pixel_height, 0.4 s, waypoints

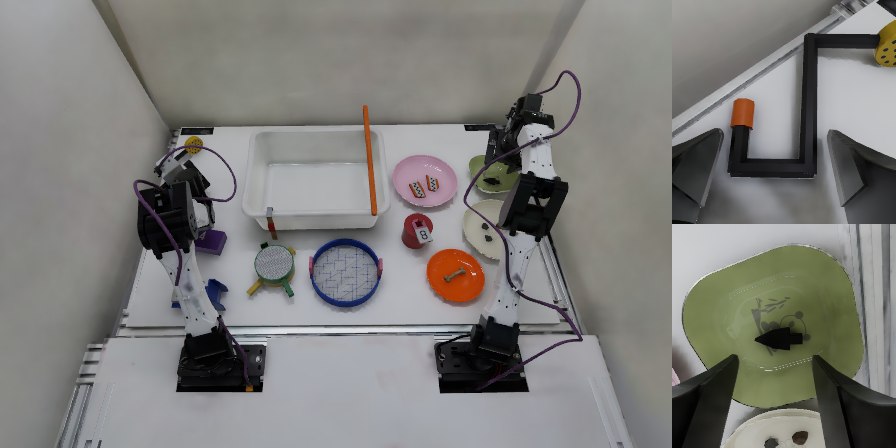R 486 892 747, 9 91 40, 97 0 -23, 60. L -475 934 699, -68 29 68, 67 -15 73, 87. Camera 959, 0 85 52, 100 0 0

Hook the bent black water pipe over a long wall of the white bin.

R498167067499500500501 L180188024498502501460
